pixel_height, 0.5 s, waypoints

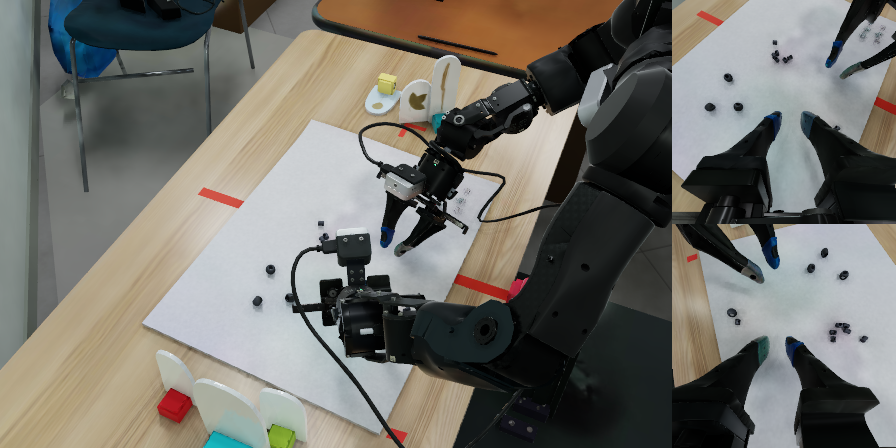R 82 816 718, -52 67 -53, -71 2 71, 19. L 22 813 637, -7 64 77, 99 -2 10, 25. Camera 870, 0 73 69, 100 0 0

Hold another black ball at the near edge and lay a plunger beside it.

R352203054501540500499 L289261057499435501501
